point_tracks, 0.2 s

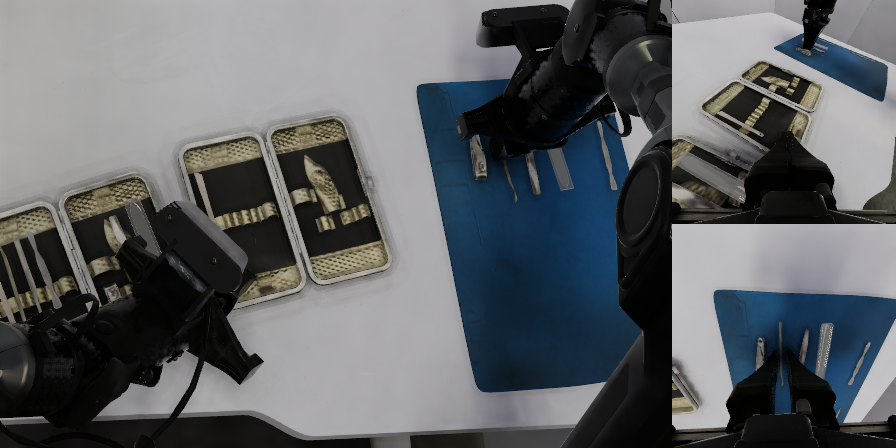R 162 -76 978, -22 32 92, 95 -14 28, 11. L -83 50 871, 46 -22 86, 70 69 -20, 0. Camera 851, 22 -33 -92
0: (560.2, 89.3, 0.867)
1: (491.8, 146.3, 0.974)
2: (521.5, 142.4, 0.982)
10: (151.0, 326.0, 0.768)
11: (246.3, 291.2, 0.869)
12: (230.2, 274.7, 0.873)

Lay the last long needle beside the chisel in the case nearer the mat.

0: (556.7, 92.6, 0.870)
1: (494.3, 149.2, 0.978)
2: (513.3, 146.7, 0.983)
10: (149.0, 328.5, 0.771)
11: (241.8, 295.5, 0.874)
12: (225.6, 279.2, 0.878)
